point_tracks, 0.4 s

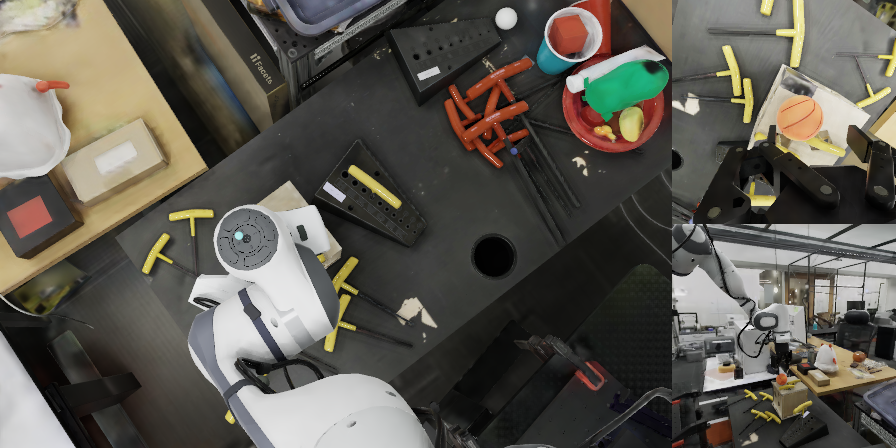R -98 51 1186, 0 10 99, -90 -44 4, 78. Camera 1387, 1 -14 -99
0: (265.1, 252.5, 1.066)
1: (300.8, 271.9, 1.184)
2: (243.3, 243.4, 1.188)

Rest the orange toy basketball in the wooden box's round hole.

0: (258.2, 284.5, 0.962)
1: (298.1, 305.4, 1.078)
2: (236.1, 273.0, 1.084)
